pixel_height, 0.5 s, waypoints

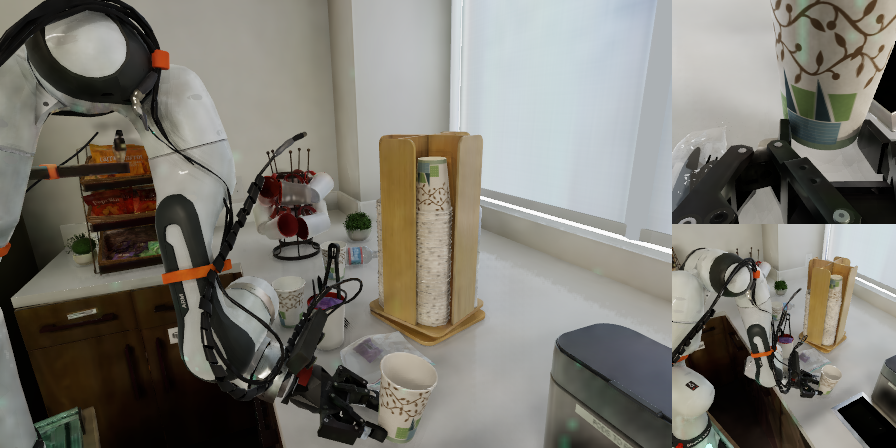R 44 483 518, 90 40 -17, -18 0 -98, 54. Camera 527, -2 28 96, 100 6 0

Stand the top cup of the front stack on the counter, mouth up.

R383424036501500499501
